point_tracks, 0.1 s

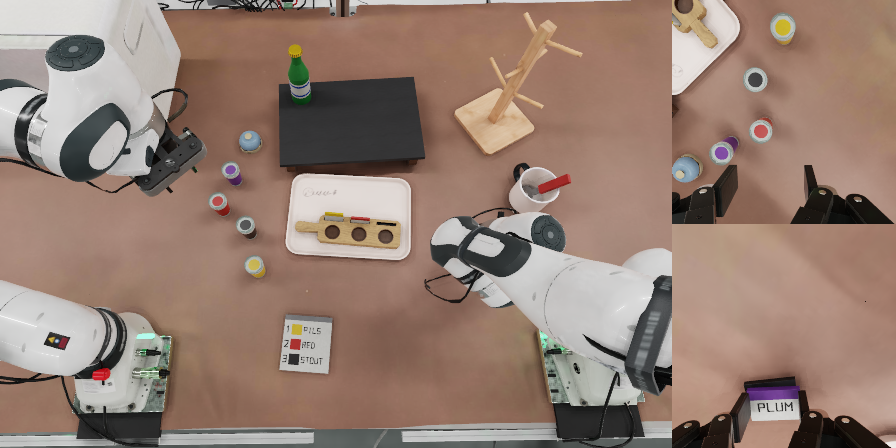R 294 50 1062, -18 11 98, -79 58 -21, 45. L -312 -93 869, 1 35 94, -71 67 -24, 58. Camera 1037, -2 -35 -94
0: (481.5, 241.0, 0.944)
1: (466.3, 236.7, 1.068)
2: (446.9, 252.3, 1.055)
10: (156.0, 146.4, 0.757)
11: (164.0, 190.1, 0.860)
12: (195.1, 164.9, 0.879)

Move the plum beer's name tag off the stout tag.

0: (480.9, 240.6, 0.945)
1: (459.9, 240.8, 1.065)
2: (452.4, 246.8, 1.060)
10: (155.9, 146.3, 0.756)
11: (164.1, 189.9, 0.859)
12: (194.9, 165.0, 0.878)
